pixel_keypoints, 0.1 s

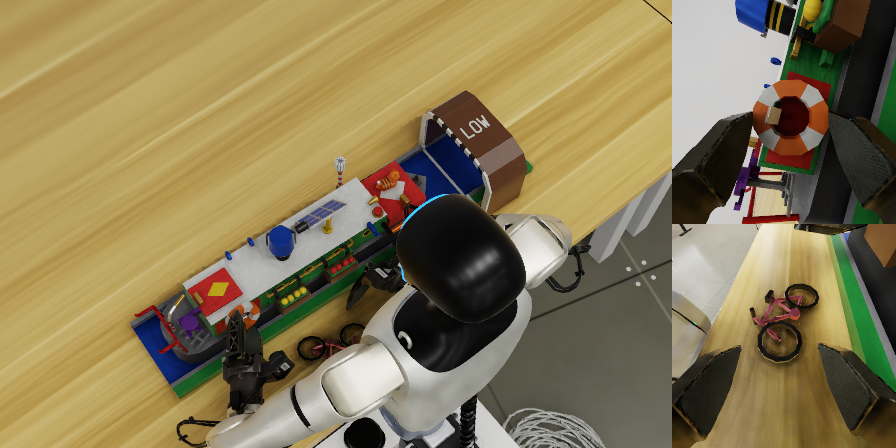R 47 151 1641, -60 79 15, -68 -60 43, 63. L -141 154 1579, -7 -87 49, 32 45 83, 55. Camera 1554, 0 -47 -88

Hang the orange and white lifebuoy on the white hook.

R568560503544670506509626502 L412758500418659497401637503
